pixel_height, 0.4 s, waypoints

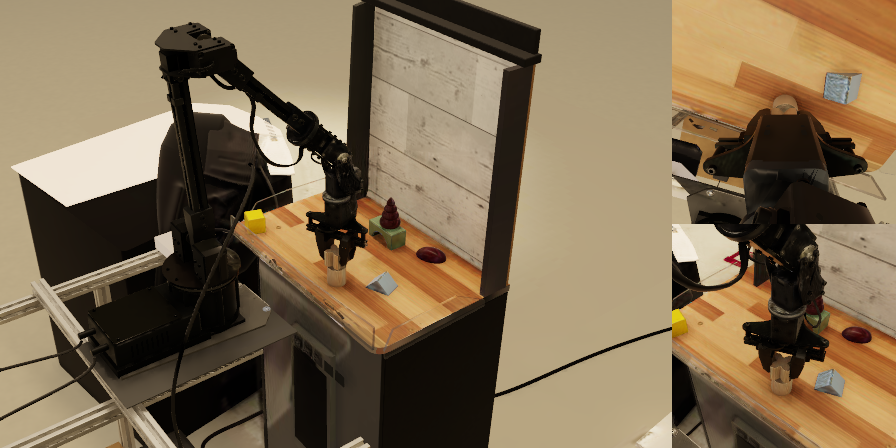R 0 722 1084, 1 100 0, 85 -1 -52, 23. Camera 775, 0 53 85, 100 0 0

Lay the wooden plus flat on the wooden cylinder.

R335256046500500500517
